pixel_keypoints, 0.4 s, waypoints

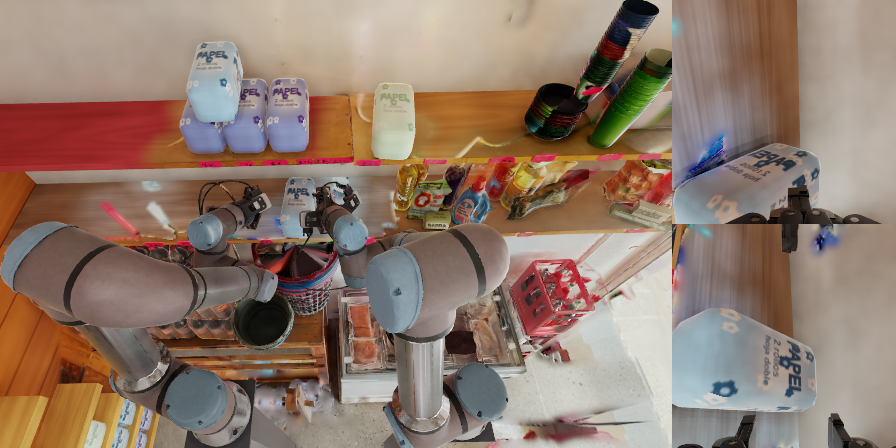R -59 -63 1160, -31 -28 91, 2 -96 -29, 52. L -227 -65 1157, 27 -28 92, 3 -95 -30, 0. Camera 1096, -1 -57 -82

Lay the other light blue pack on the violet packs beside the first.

R494487512483489510483454511 L410484511429467512429472509
